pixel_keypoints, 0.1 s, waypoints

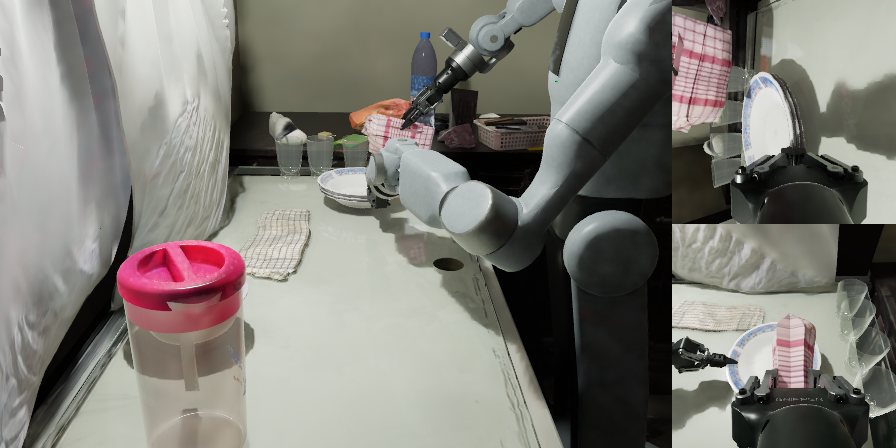R 161 -242 1584, -70 69 17, -8 -31 95, 39. L 77 -64 1500, -15 15 98, 9 99 -13, 3. Camera 553, 0 -93 -38

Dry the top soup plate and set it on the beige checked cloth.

R603296503570351505566346500 L544443500534464500533454500
